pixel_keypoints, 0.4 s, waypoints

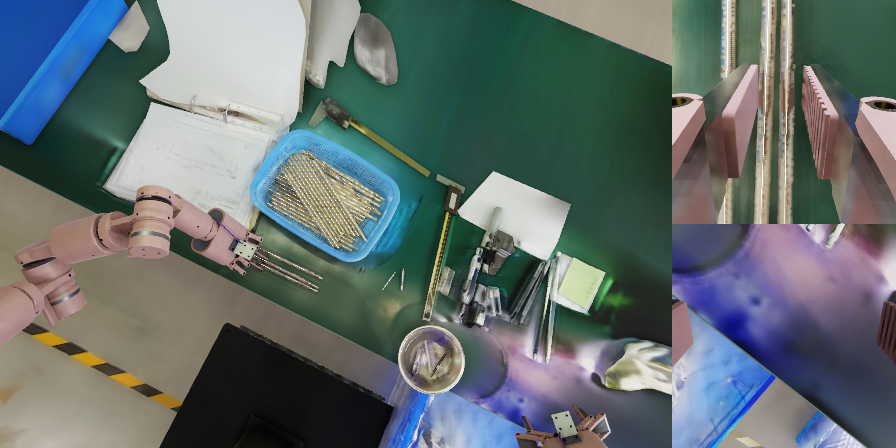R 382 340 857, 14 -7 99, 94 -31 -16, 81. L -165 80 1032, 36 37 86, -43 88 -20, 21. Camera 1045, 0 -22 -98

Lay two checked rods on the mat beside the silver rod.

L392527496420566496427545495
